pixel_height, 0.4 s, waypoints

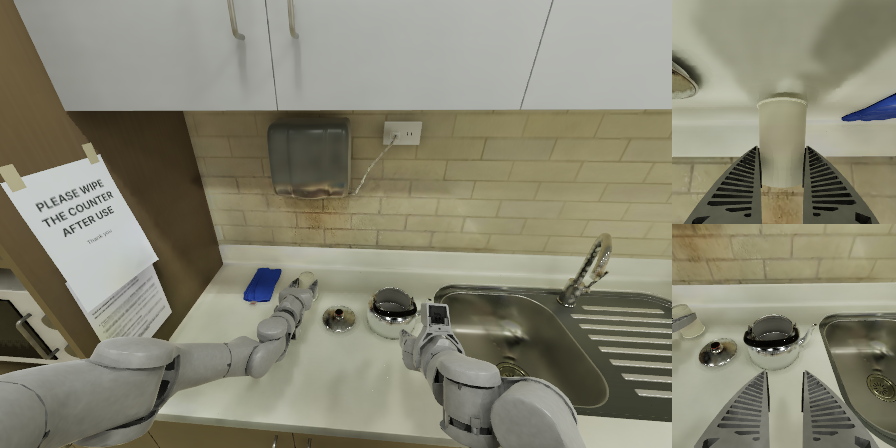R 187 567 441, 8 64 76, 99 0 -10, 45. L -112 656 733, 13 31 94, -99 0 14, 57. Base. Camera 732, -1 49 87, 100 1 0

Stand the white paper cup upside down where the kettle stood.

R415335166500500500501 L307284070500500500498 B500500500
